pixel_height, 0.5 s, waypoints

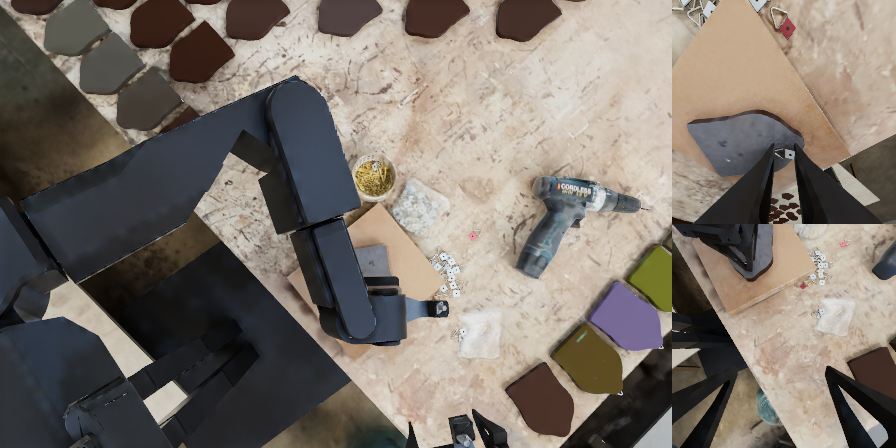R 168 701 -243, -9 88 47, 98 1 19, 99. L 66 771 -67, 0 100 0, 2 0 -100, 21. Camera 819, 0 100 10, 100 0 0

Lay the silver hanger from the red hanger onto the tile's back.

R444424118500500500501 L375306041500500500496
